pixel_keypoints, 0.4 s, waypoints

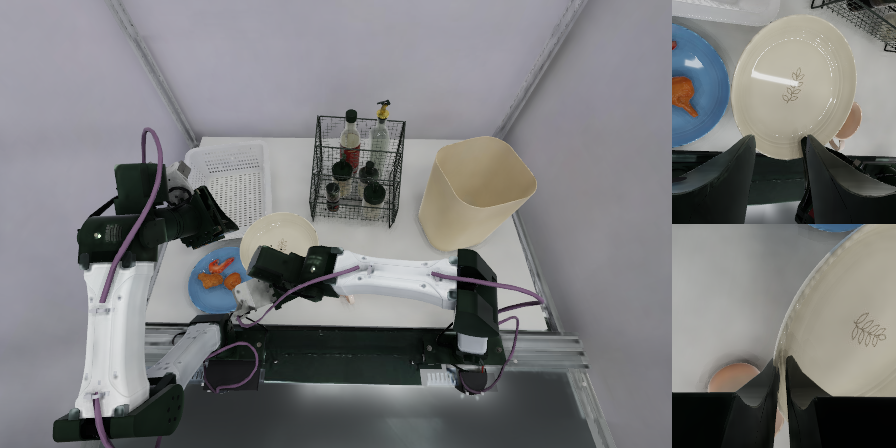R -112 133 728, -45 23 86, -38 -92 5, 4. L -237 10 642, 23 -16 96, 87 -42 -28, 37. Camera 837, -1 -51 -86

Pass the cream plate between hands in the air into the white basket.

R478516406458537420456528419 L351525503399500505381514501
